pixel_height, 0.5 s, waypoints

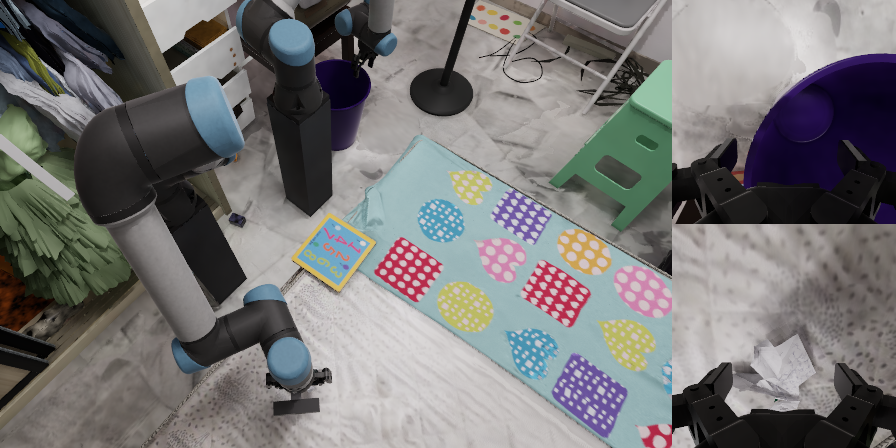R -88 1069 139, 0 100 0, -100 0 -8, 85. L 102 1228 1329, -9 99 -10, -65 -14 -75, 85. Camera 1578, 0 89 46, 100 1 0

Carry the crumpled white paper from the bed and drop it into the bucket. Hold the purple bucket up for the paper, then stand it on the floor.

R304385455500500500500 L357069307
